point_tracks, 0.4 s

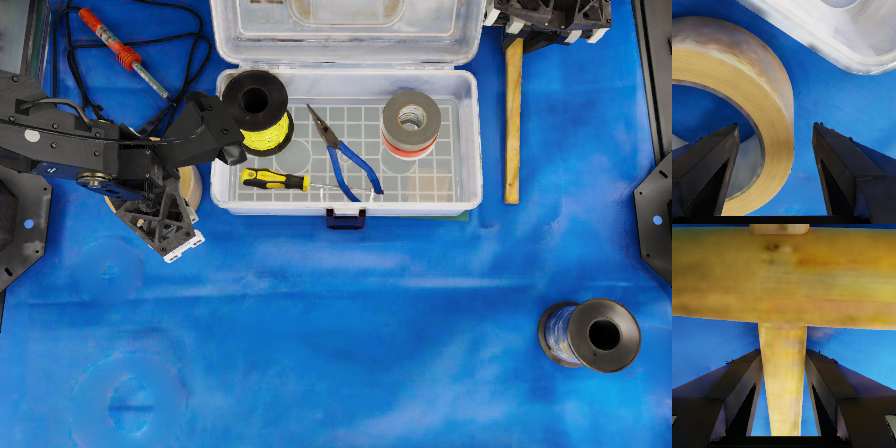R 244 -244 727, -17 21 96, 98 10 15, 21. L -206 -17 652, -1 21 98, 56 81 -17, 35. Camera 678, 0 -21 -98
0: (565.7, -10.4, 0.612)
1: (500.5, 43.1, 0.724)
2: (528.3, 47.6, 0.730)
10: (132.1, 181.9, 0.535)
11: (179.6, 228.2, 0.647)
12: (156.7, 192.1, 0.657)

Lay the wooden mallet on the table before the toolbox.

0: (592.9, -5.4, 0.596)
1: (529.3, 50.8, 0.709)
2: (543.2, 52.4, 0.713)
10: (124.1, 176.9, 0.518)
11: (174.3, 225.7, 0.631)
12: (150.3, 188.0, 0.640)
